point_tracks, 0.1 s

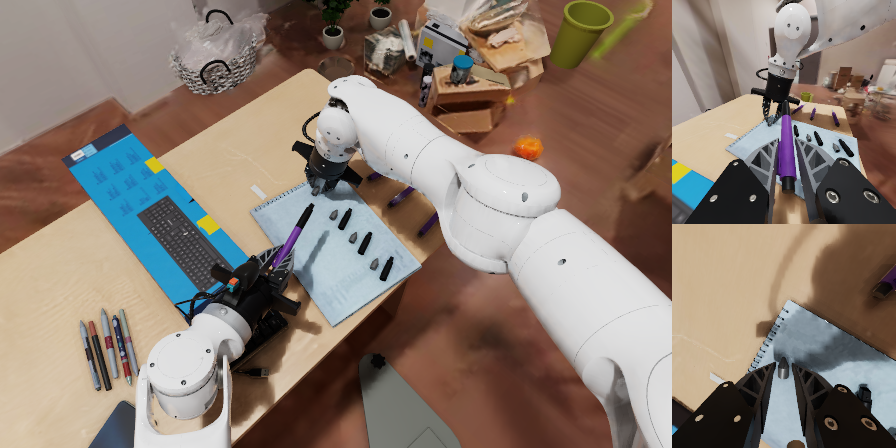R -42 -74 915, -24 41 88, 87 50 0, 22. L -85 47 715, 41 -59 69, 90 37 -22, 16. Camera 763, 0 -53 -85
0: (328.9, 158.8, 0.809)
1: (307.6, 184.4, 0.915)
2: (324.7, 194.3, 0.915)
10: (244.1, 304.1, 0.631)
11: (294.3, 256.4, 0.711)
12: (275.3, 248.0, 0.719)

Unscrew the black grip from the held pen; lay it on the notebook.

0: (329.0, 159.1, 0.809)
1: (306.4, 184.2, 0.915)
2: (326.0, 195.3, 0.915)
10: (244.2, 304.2, 0.631)
11: (290.1, 254.6, 0.712)
12: (279.6, 249.9, 0.717)
